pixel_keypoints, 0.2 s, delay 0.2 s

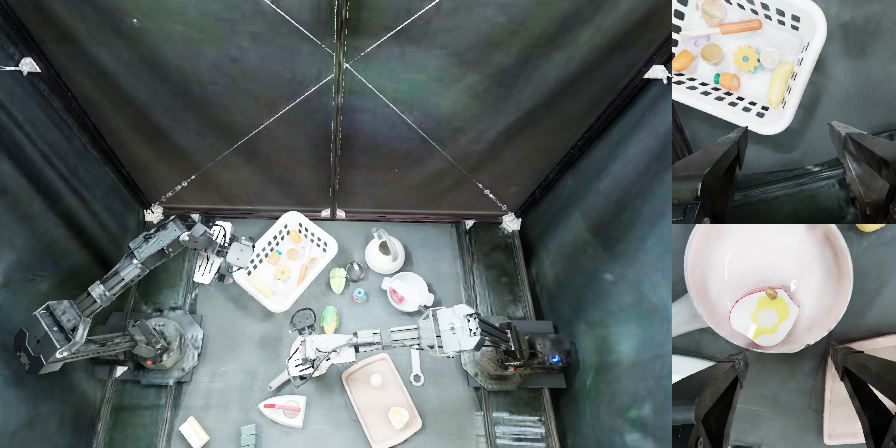R -43 385 1137, 4 47 88, 93 -34 14, 61. L -256 105 1059, 31 42 85, -26 90 -35, 62. Camera 1247, 3 -45 -89

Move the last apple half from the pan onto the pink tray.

R476692497463713497494697498 L372536500393585500404540500
